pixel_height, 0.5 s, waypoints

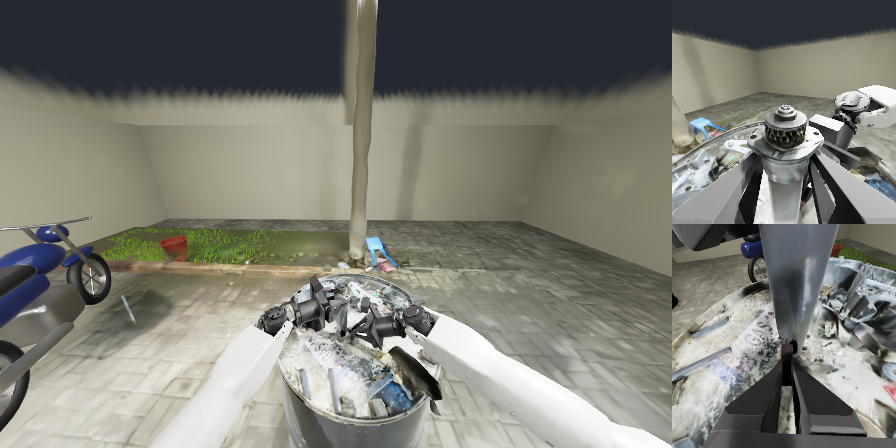R 65 553 465, -81 52 28, 33 1 94, 11. L 23 433 489, 90 -2 44, 44 2 -90, 47. Base. Camera 608, 0 34 94, 100 0 0

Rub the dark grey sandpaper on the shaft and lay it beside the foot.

R355330061500500500489 L343298174499500501454 B500500500
